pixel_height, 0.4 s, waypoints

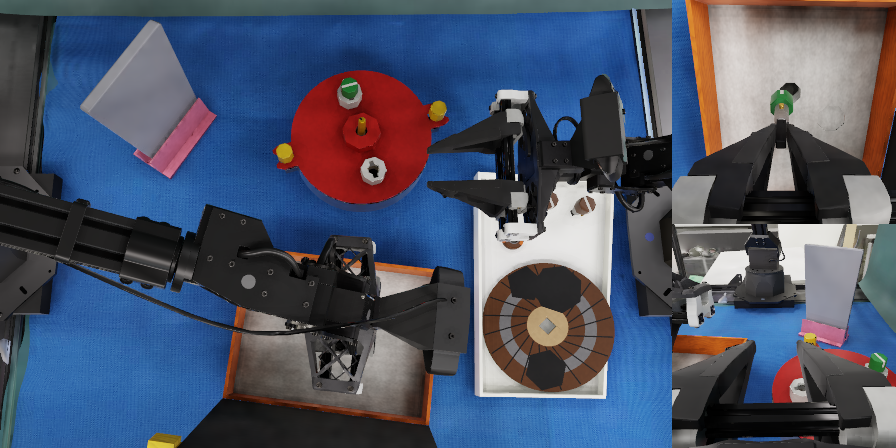R 96 593 190, -100 0 0, 0 0 100, 31. L 11 670 38, 17 99 -3, -11 -1 -99, 6. Camera 792, -2 98 21, 100 2 0

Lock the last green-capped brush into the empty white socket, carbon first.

R439167199500500500501 L342280147493498444494
